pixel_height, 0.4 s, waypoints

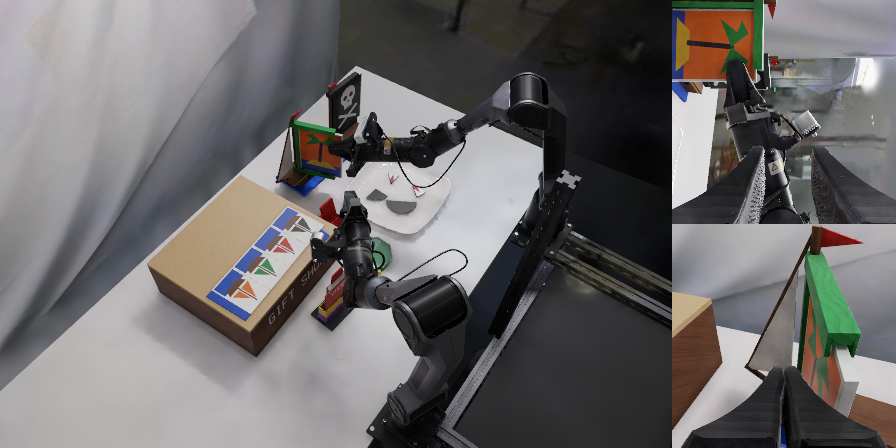R -5 977 984, -91 28 30, 31 -1 95, 0. L 28 908 760, -10 0 100, -1 -100 0, 26. Camera 1158, 0 79 61, 100 0 0

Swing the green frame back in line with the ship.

R340135177499503498500 L350202250500500500501
